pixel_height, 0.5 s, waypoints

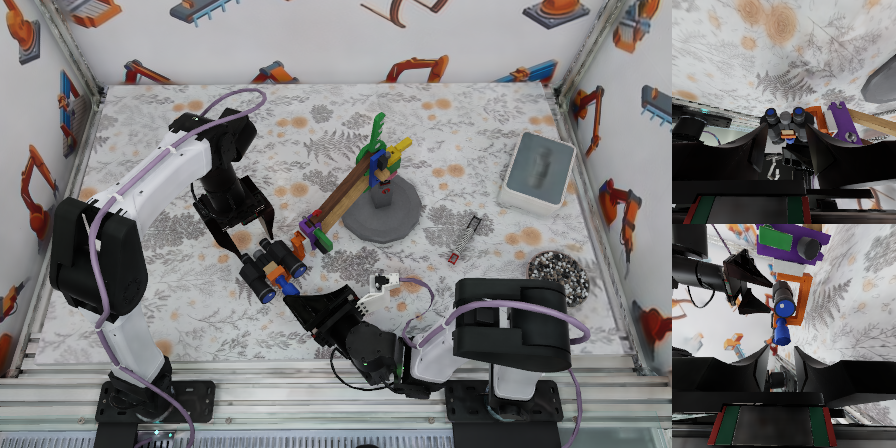R -62 846 326, -60 14 79, 27 96 3, 40. L -148 825 439, 13 99 -8, 82 -6 56, 60. Camera 948, 1 87 50, 100 -1 0

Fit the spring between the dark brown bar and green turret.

R334286141509519478501 L245240146513536489499
